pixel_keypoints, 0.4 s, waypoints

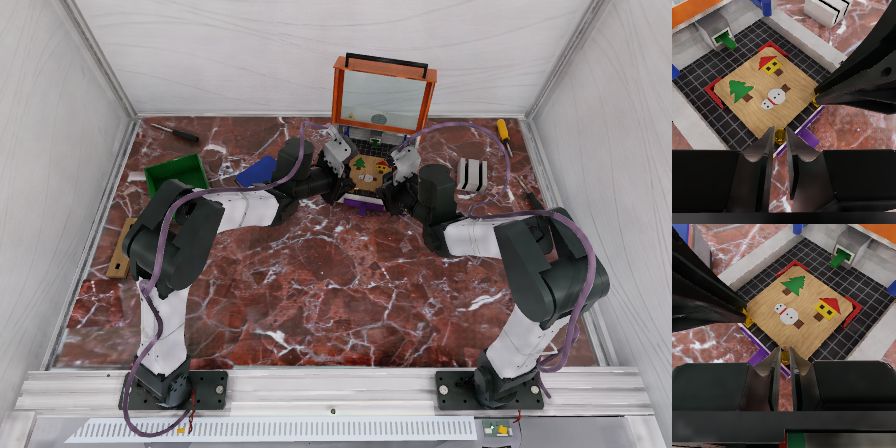R 106 -81 936, -52 -51 68, 83 -47 29, 9. L 33 -98 936, 78 -27 57, 55 72 -42, 10. Camera 857, 1 -51 -86

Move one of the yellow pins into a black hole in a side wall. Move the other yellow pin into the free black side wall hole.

R582477471543437469551431466 L467443472514429474509420469
